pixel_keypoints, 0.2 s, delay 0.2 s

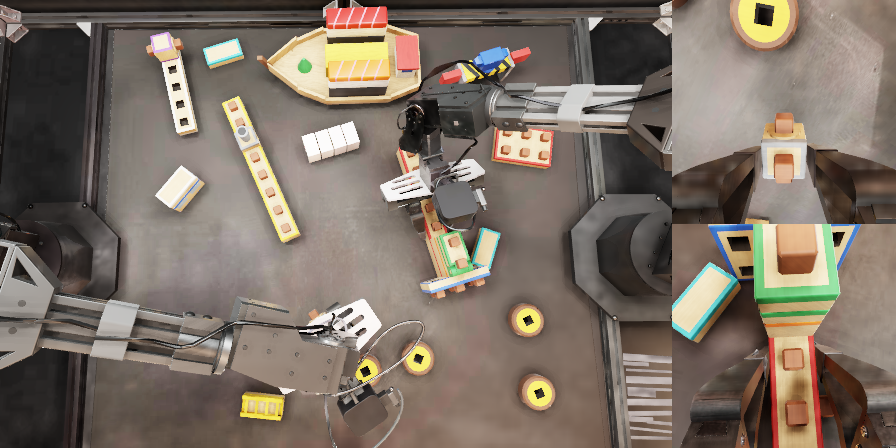R 162 10 681, 20 76 61, -96 28 -3, 31. L -20 156 622, -1 12 99, -82 56 -8, 31. Camera 697, 0 -13 -99

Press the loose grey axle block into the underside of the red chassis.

R593417500604507499593512501 L485672521483661519493650515
